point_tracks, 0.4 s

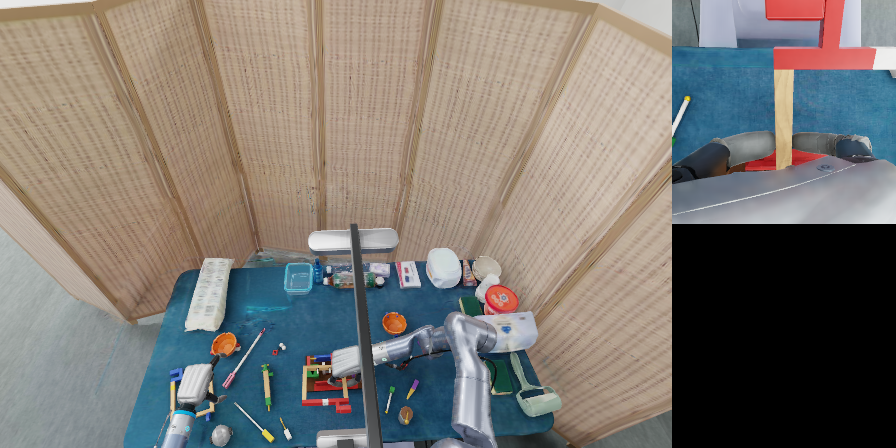R 26 501 1055, -2 94 33, -100 0 -7, 12, tips -9 102 111, -23 122 132, -28 81 85, -45 83 78, -63 85 73. L -341 461 1022, 52 24 82, -12 -93 35, 103, tips 0 66 144, 9 159 146, 16 84 79, 34 90 74, 51 88 66. Camera 1247, 0 -69 -72
0: (345.7, 353.6, 1.016)
1: (349.6, 385.0, 1.057)
2: (339.4, 385.4, 1.054)
3: (-0.009, 0.102, 0.111)
4: (-0.023, 0.122, 0.132)
5: (-0.028, 0.081, 0.085)
6: (-0.045, 0.083, 0.078)
7: (-0.063, 0.085, 0.073)
10: (187.7, 382.8, 0.924)
11: (222.7, 355.4, 1.044)
12: (222.9, 399.8, 1.001)
13: (0.000, 0.066, 0.144)
14: (0.009, 0.159, 0.146)
15: (0.016, 0.084, 0.079)
16: (0.034, 0.090, 0.074)
17: (0.051, 0.088, 0.066)

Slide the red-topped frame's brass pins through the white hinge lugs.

0: (346.9, 359.8, 1.043)
1: (350.2, 390.1, 1.083)
2: (343.9, 390.5, 1.082)
3: (-0.009, 0.102, 0.112)
